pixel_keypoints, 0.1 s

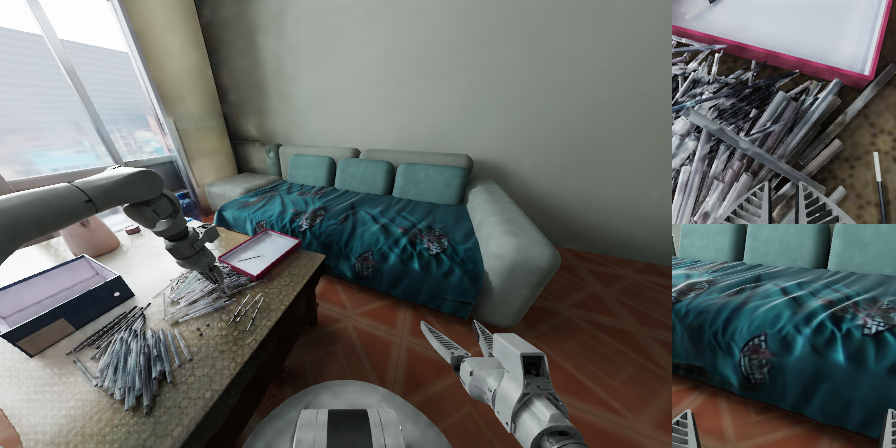R 283 254 482, 0 -13 99, 100 -1 0, 119. L -419 204 687, 3 74 68, 97 13 -18, 16. Base. Camera 593, -1 -87 -49

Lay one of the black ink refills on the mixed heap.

R650714500 L370554499391589491380586495 B500500500
